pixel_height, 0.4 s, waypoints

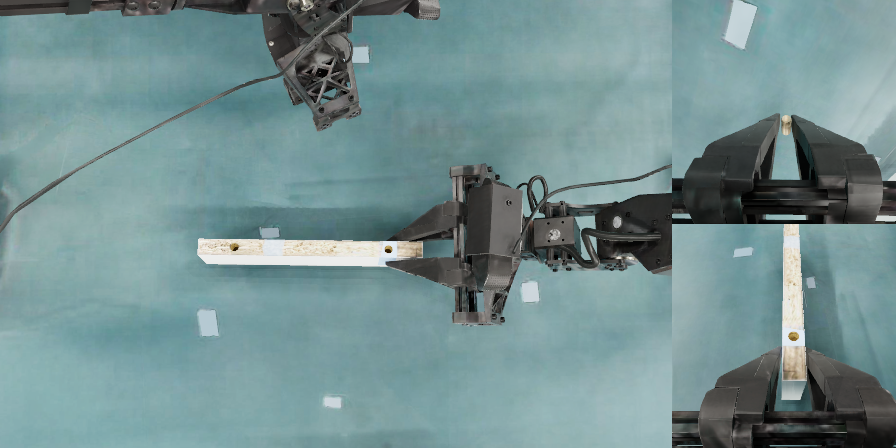R 62 749 134, -90 43 1, 1 1 100, 16. L -27 741 312, 3 100 -1, 39 -2 -92, 6. Camera 809, 0 98 21, 100 0 0

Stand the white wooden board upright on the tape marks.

R437221060500497501484 L343113083511513464494
